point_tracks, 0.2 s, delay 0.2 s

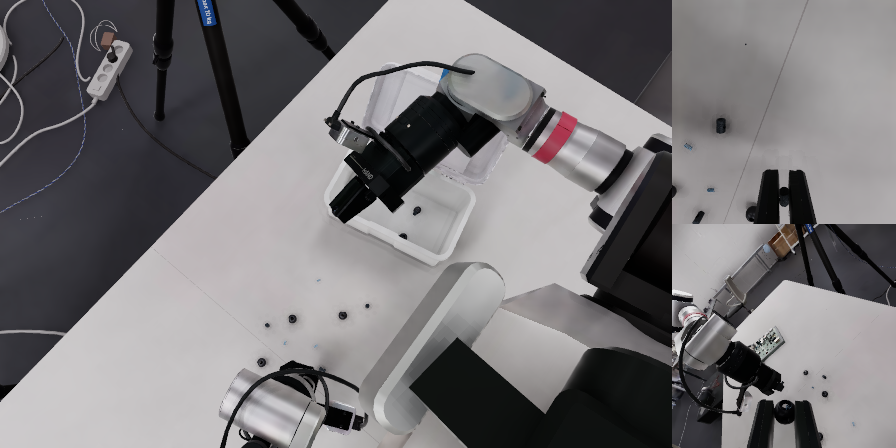R 10 -20 708, -74 67 11, -33 -49 80, 14. L -72 297 844, 3 26 97, -28 93 -24, 6. Camera 940, 0 -31 -95
0: (405.5, 153.1, 0.695)
1: (347.2, 215.9, 0.694)
2: (339.0, 204.7, 0.721)
10: (285.2, 403.8, 0.728)
11: (291.9, 404.7, 0.841)
12: (296.3, 389.4, 0.847)

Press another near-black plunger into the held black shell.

0: (405.6, 153.2, 0.695)
1: (345.5, 213.5, 0.700)
2: (340.7, 207.0, 0.716)
10: (295.1, 386.5, 0.712)
11: (310.9, 375.5, 0.829)
12: (310.1, 363.4, 0.831)
